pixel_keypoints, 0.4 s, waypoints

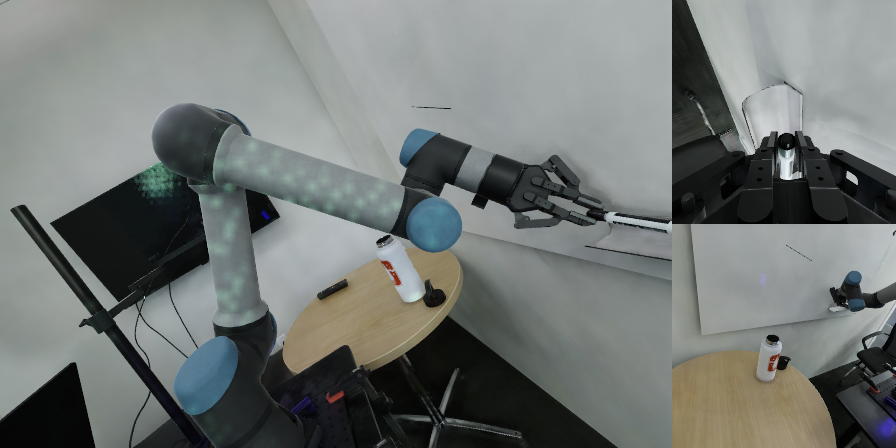R 388 -20 505, 84 42 -34, 43 -90 -6, 16. Camera 546, -50 -85 -18

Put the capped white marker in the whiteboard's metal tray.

R683451499759504497765486499
